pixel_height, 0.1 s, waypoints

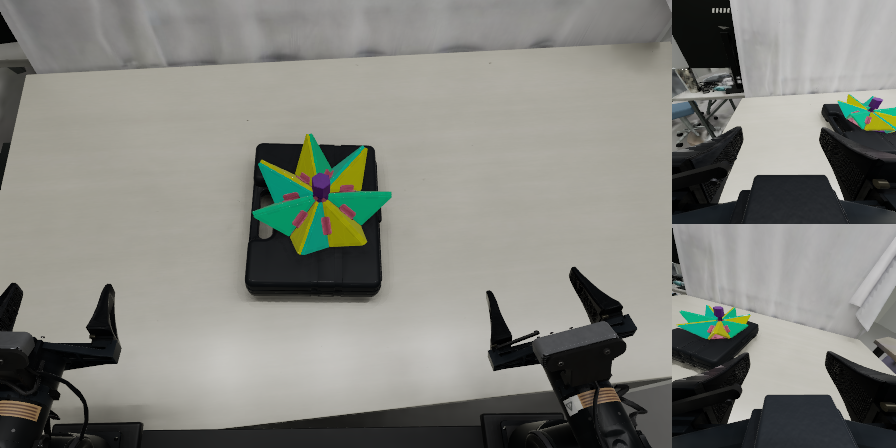R 272 566 192, -16 21 96, 95 -24 21, 100. L -303 565 177, -3 24 97, 100 5 1, 100. Camera 762, 4 90 44, 100 -4 0

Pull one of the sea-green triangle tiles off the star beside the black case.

L059293202500500500460
